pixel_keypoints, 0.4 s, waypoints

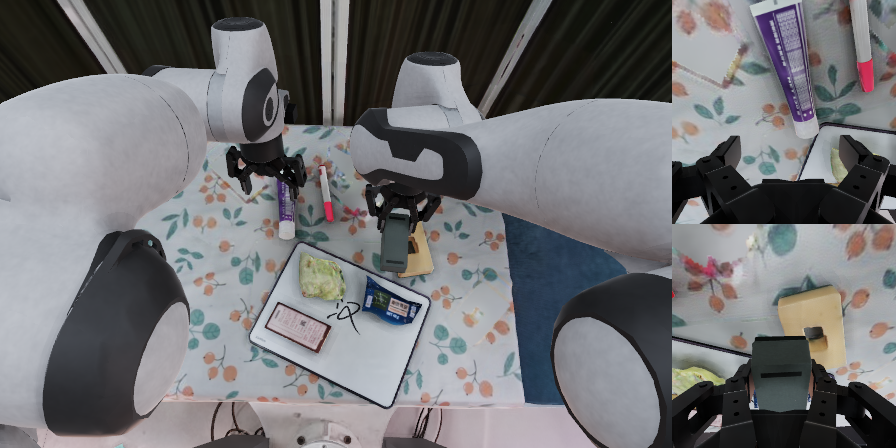R 116 2 818, -5 70 72, 99 11 -4, 43. L -127 -61 834, 2 65 76, 98 15 -15, 85. Camera 853, 1 -38 -92

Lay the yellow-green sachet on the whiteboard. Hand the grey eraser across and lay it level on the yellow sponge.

R578426503565499501577499504 L434370520466447519417444506
